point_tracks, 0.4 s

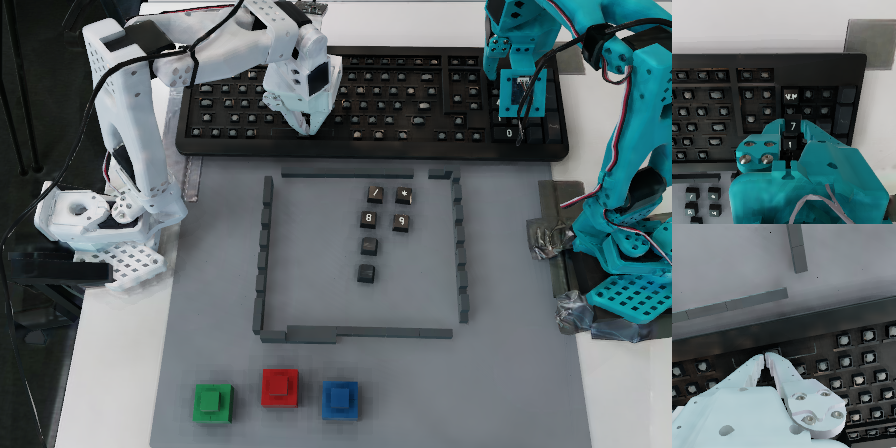R -45 -111 666, 1 42 91, -97 -20 11, 0. L 173 -164 653, 4 41 91, 100 1 -5, 14. Camera 582, -1 -42 -91
0: (285.5, 49.2, 0.558)
1: (304.1, 125.3, 0.665)
2: (286.5, 122.0, 0.668)
10: (523.4, -12.7, 0.544)
11: (512.2, 72.2, 0.653)
12: (480.2, 72.2, 0.654)

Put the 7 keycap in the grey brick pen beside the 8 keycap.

0: (285.6, 49.2, 0.558)
1: (304.1, 125.3, 0.665)
2: (286.5, 122.0, 0.668)
10: (500.6, 2.1, 0.534)
11: (486.3, 86.1, 0.643)
12: (467.2, 85.8, 0.644)
